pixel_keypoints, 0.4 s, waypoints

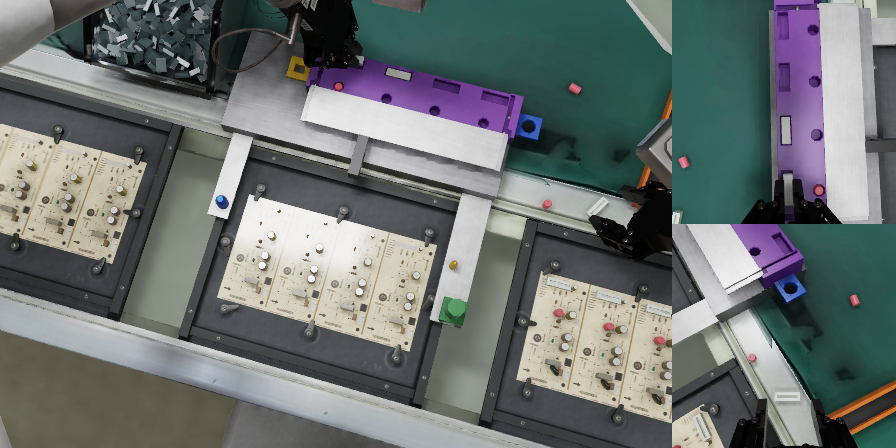R 302 -16 836, -38 -23 90, 73 -67 14, 40. L 17 -185 850, 43 31 85, -26 94 -21, 7. Camera 854, -2 -22 -98

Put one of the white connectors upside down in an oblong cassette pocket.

R862519499757508499798448499 L464163510513265510517241508
